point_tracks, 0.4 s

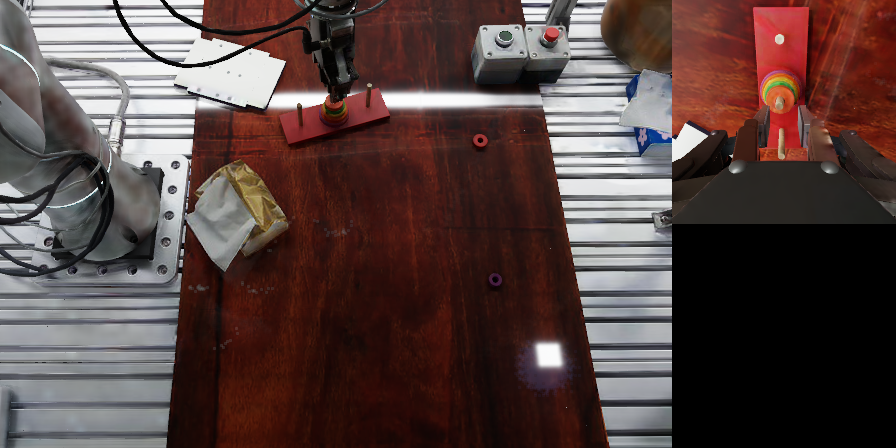R -5 -214 900, 1 37 93, 30 88 -36, 26. Camera 847, 0 -38 -93
0: (332.0, 36.1, 0.789)
1: (328.6, 76.4, 0.909)
2: (337.3, 99.5, 0.892)

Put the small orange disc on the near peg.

0: (331.5, 39.9, 0.794)
1: (328.0, 79.5, 0.914)
2: (336.7, 102.7, 0.897)
